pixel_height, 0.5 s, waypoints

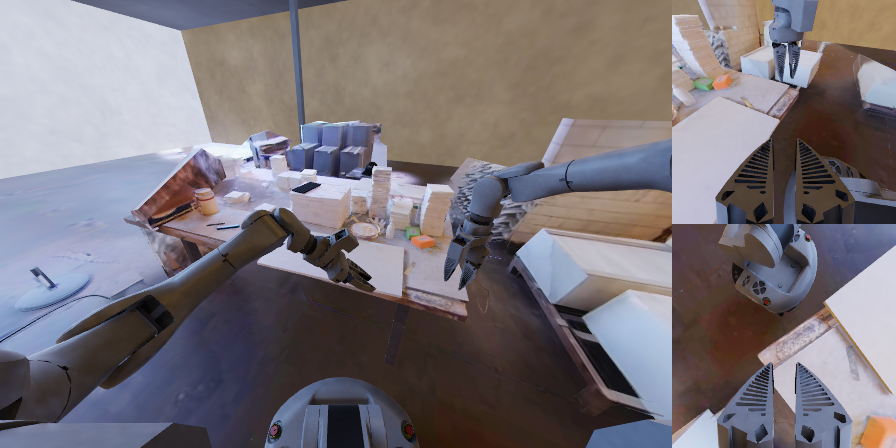R 404 523 505, 0 100 0, -57 0 82, 40. L 106 493 471, 72 68 10, 14 0 -99, 38. Base. Camera 610, 0 51 86, 100 0 0

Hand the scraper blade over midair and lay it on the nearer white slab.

R454282087500500500501 L369283116500500500501 B523490525
